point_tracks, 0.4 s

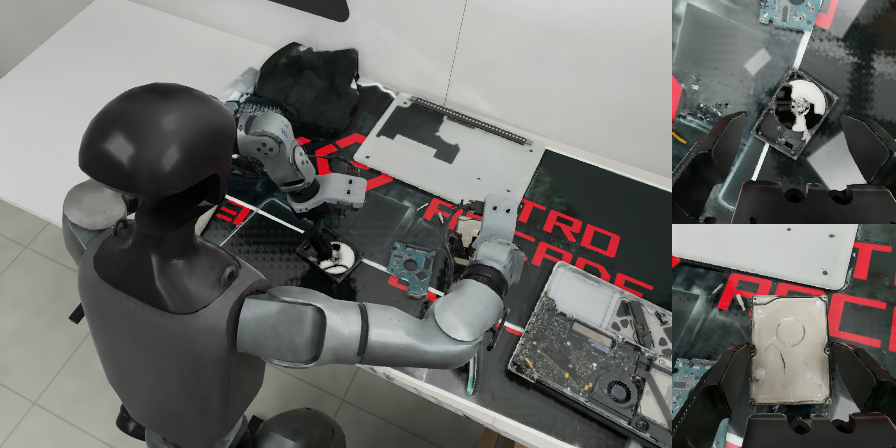R 238 34 984, 5 -13 99, 97 24 -1, 71. L -6 13 963, 39 61 69, -16 79 -60, 81. Camera 864, 0 -57 -82
0: (493.2, 257.7, 0.865)
1: (451.1, 237.5, 0.984)
2: (503.9, 250.6, 0.983)
10: (301.1, 184.6, 0.880)
11: (327.4, 257.1, 0.933)
12: (337.6, 208.5, 0.993)

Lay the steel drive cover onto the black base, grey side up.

0: (493.7, 252.2, 0.846)
1: (448.9, 222.1, 0.957)
2: (495.0, 233.4, 0.966)
10: (290.3, 172.9, 0.875)
11: (324.1, 247.6, 0.915)
12: (335.2, 200.7, 0.981)
